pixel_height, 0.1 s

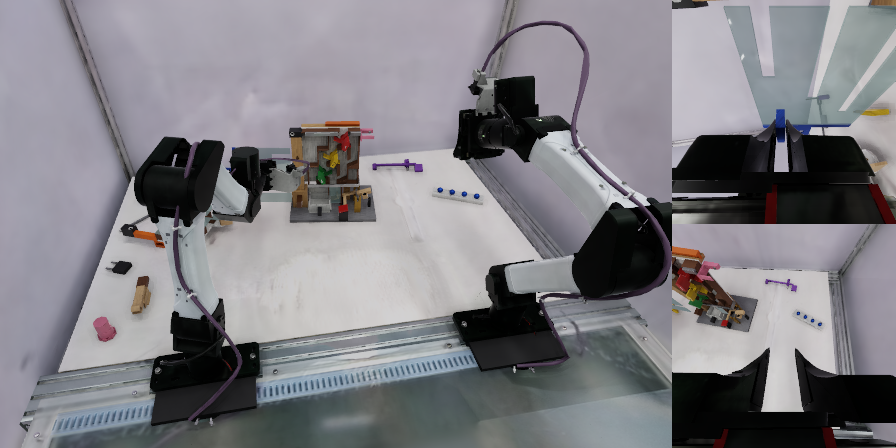R 293 455 823, -19 44 88, 98 0 21, 38. L -233 547 921, -2 14 99, -2 99 -14, 12. Camera 727, 0 63 77, 100 0 0

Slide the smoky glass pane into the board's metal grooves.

R466149272500500500501 L246150210514500497488
